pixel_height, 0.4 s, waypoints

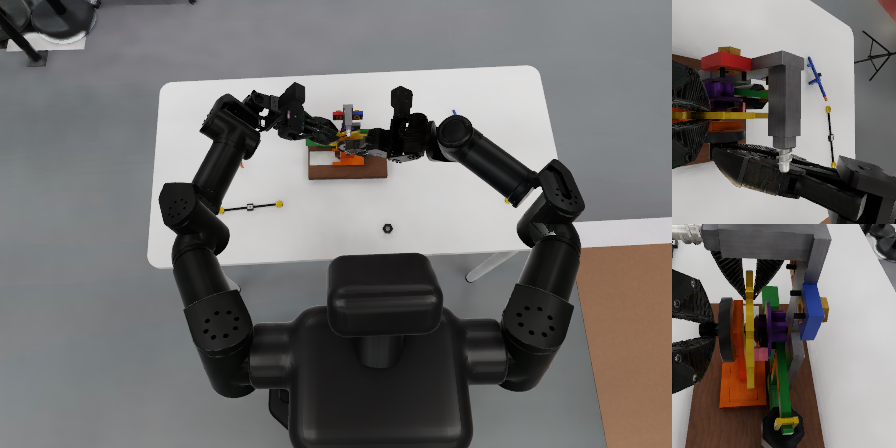R 30 1129 562, -56 79 24, 82 57 1, 12. L -9 1115 601, 81 58 2, 2 0 -100, 6. Camera 1250, -1 95 30, 100 1 0

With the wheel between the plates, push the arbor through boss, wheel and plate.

R350150121500500500488 L336136136500500500494
